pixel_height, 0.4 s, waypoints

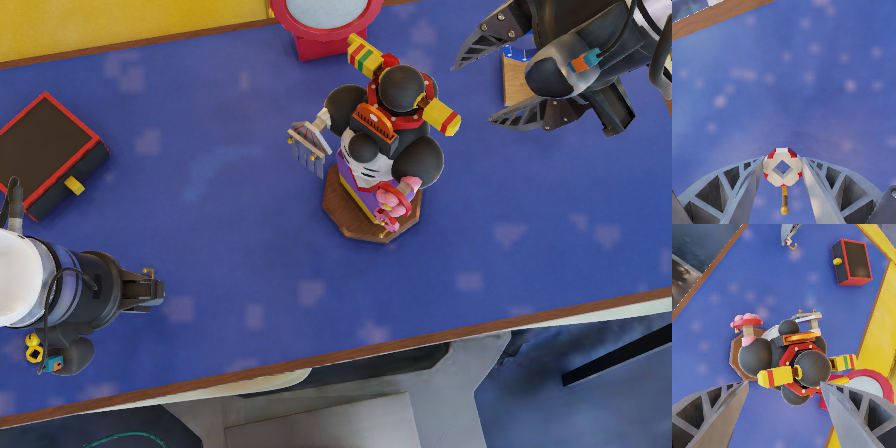R 127 516 307, -52 85 8, -58 -42 70, 46. L -216 779 197, 29 94 16, -96 29 6, 23. Camera 1036, 0 94 34, 100 0 0

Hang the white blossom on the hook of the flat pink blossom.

R490087520500500500499 L180286264480470464477
